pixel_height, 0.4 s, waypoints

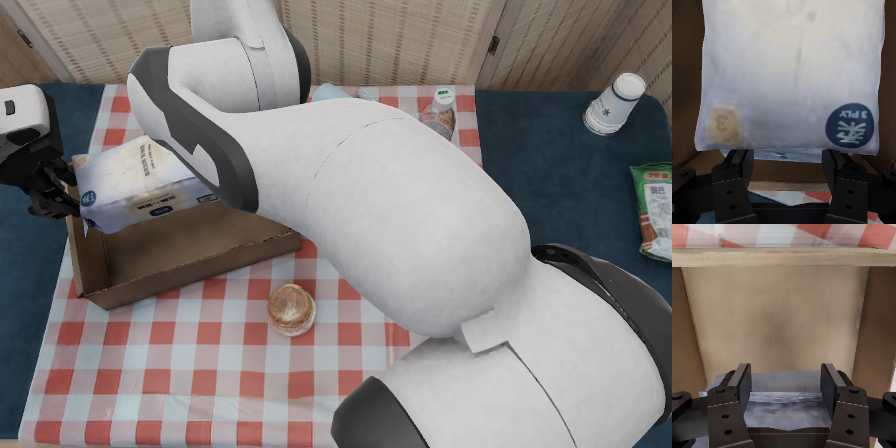R -174 664 414, -20 98 -7, 31 0 -95, 47. L -400 650 342, 17 98 6, 36 0 -93, 47. Camera 852, -1 91 41, 100 1 0

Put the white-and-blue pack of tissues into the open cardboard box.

R226153189500500499499 L081187205501504497499
